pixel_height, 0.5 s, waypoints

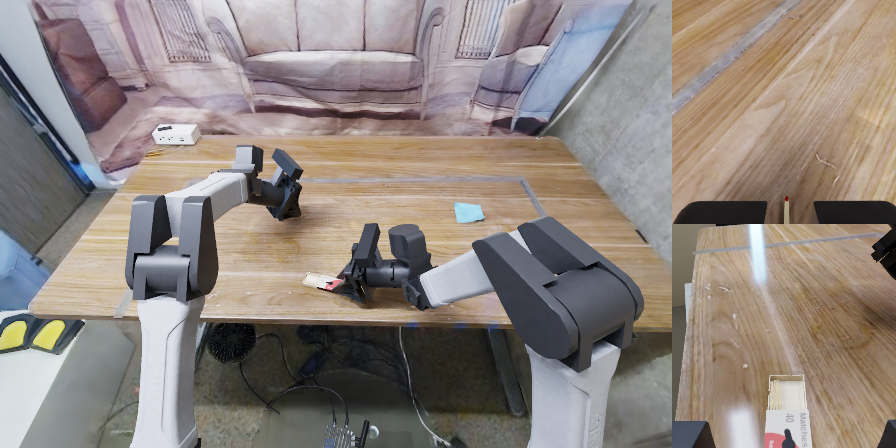R -1 612 389, -90 35 26, 28 2 96, 29. L -112 589 595, 64 61 46, 57 3 -82, 1. Camera 626, -1 73 69, 100 1 0

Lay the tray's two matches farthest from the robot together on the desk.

R339285014500500500471 L298222017495501499499
